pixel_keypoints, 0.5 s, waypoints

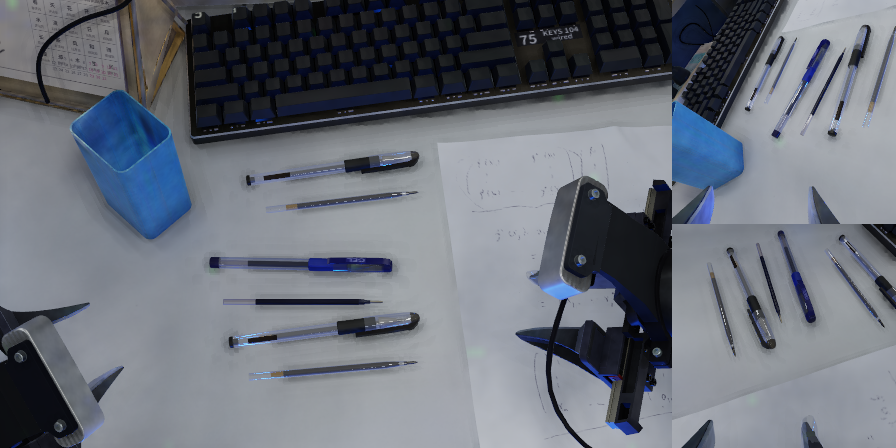R 143 58 701, -74 10 66, 29 -84 46, 41. L -166 82 679, 64 -40 65, 47 88 8, 45. Camera 715, -6 -52 -85

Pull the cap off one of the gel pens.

R785512559641654538634562534 L112772507263694513240590496
